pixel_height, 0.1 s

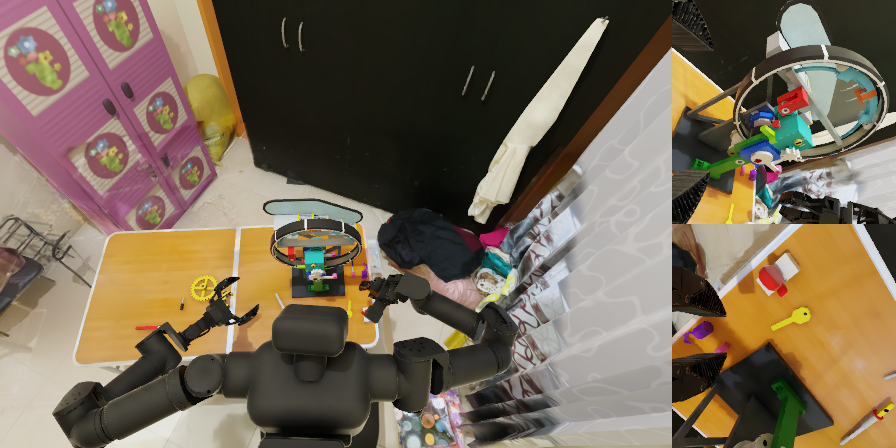R 146 1372 533, -32 89 31, -79 -44 44, 36. L -271 1209 470, 65 27 71, 59 40 -70, 105. Camera 1521, 2 85 52, 100 -2 0

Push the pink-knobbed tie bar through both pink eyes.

R361285123511481477499 L242292318480500483499
